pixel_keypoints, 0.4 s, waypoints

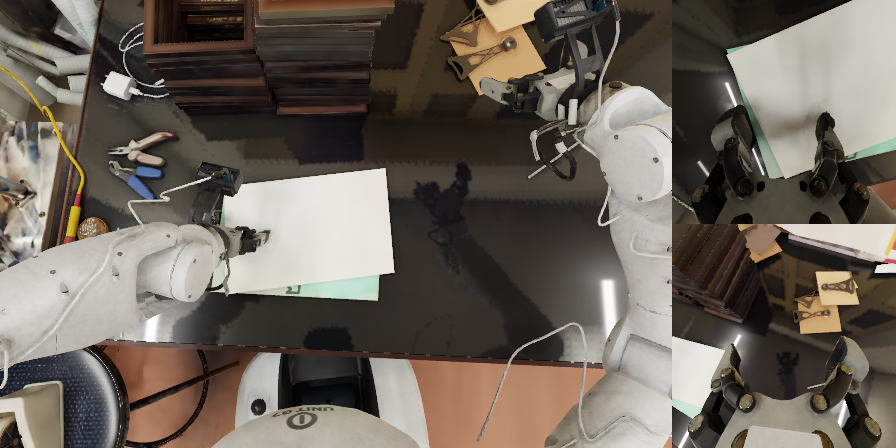R 263 -223 600, -31 -63 72, 93 -35 9, 120. L -174 11 774, 18 -17 97, 97 21 -14, 86. Camera 775, 0 -19 -98

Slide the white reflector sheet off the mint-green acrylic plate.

L381530496437518497386501496
